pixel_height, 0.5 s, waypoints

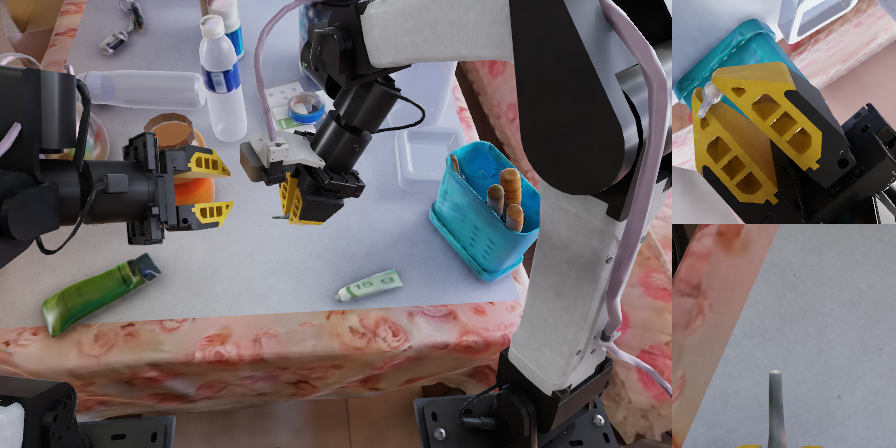R -24 473 344, -46 82 -34, -47 10 88, 10. L -102 399 317, 75 48 44, -10 -58 81, 25. Camera 608, 5 82 57, 100 -6 0

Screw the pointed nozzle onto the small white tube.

R283199160505496511493 L229203186493496500499
